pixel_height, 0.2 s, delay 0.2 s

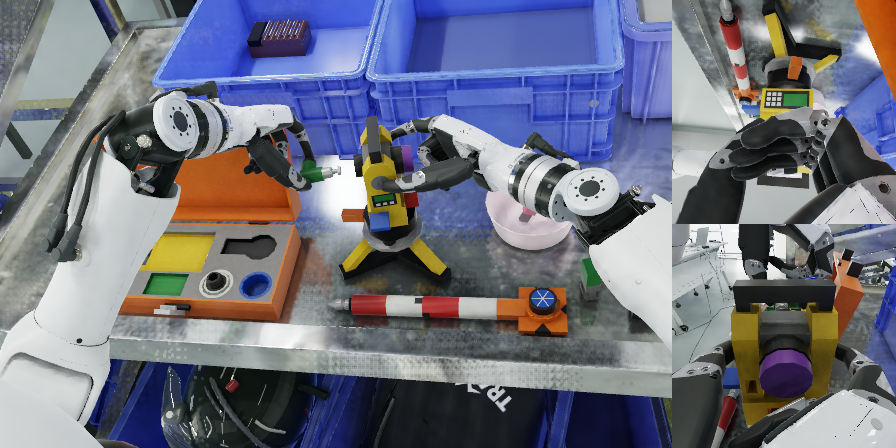R -46 556 602, -99 17 1, 1 0 100, 67, tips 14 85 191, 14 176 201, -3 112 149, -21 118 147, -39 122 154. L -143 559 607, 74 67 -11, 8 7 99, 31, tips 74 108 181, 67 164 186, 66 116 142, 83 113 134, 100 129 128. Camera 721, -14 72 67, 98 19 0

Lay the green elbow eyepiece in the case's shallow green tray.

R397162166500500500512t500499500i500502500 L230212130503504513469t500500500i500500500
